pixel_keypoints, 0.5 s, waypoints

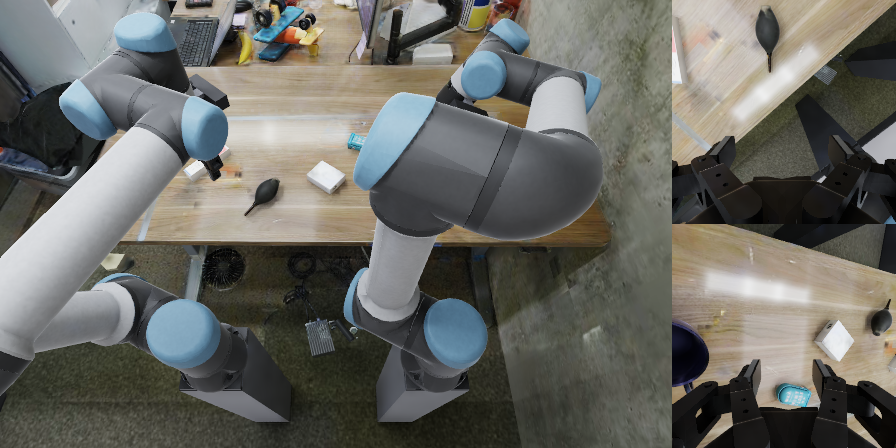R 211 -217 960, -44 50 74, -89 -16 -42, 48. L -279 -124 809, 1 54 84, 74 57 -37, 85. Camera 918, -2 -52 -86

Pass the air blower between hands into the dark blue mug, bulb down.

R579288442541345426526323410 L348346500
